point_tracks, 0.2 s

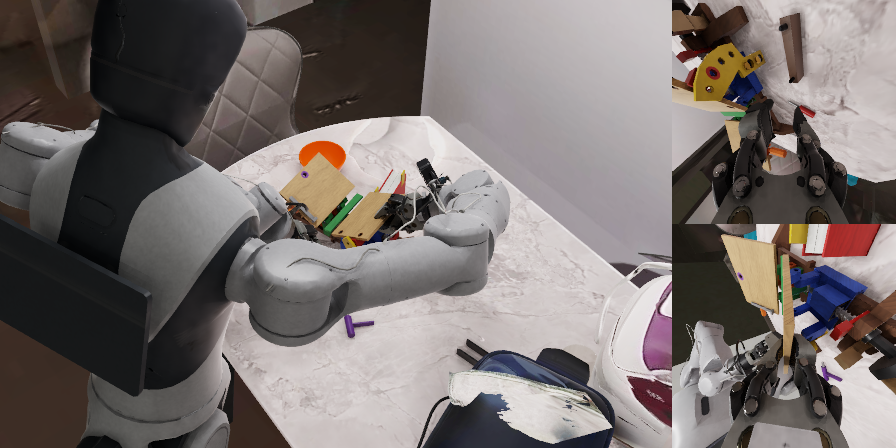R 90 -14 1751, -76 11 64, 50 74 45, 8. L -59 63 1755, 37 35 86, -75 65 6, 24. Camera 1398, 0 -69 -72
0: (426.4, 210.2, 1.674)
1: (375.9, 212.4, 1.745)
2: (382.1, 222.2, 1.757)
10: (283.5, 235.1, 1.652)
11: (299.9, 261.1, 1.756)
12: (315.9, 247.3, 1.754)

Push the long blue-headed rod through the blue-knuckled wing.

0: (426.2, 211.7, 1.676)
1: (376.8, 215.3, 1.749)
2: (381.3, 222.4, 1.758)
10: (283.6, 235.0, 1.652)
11: (300.0, 261.0, 1.756)
12: (316.0, 247.2, 1.754)
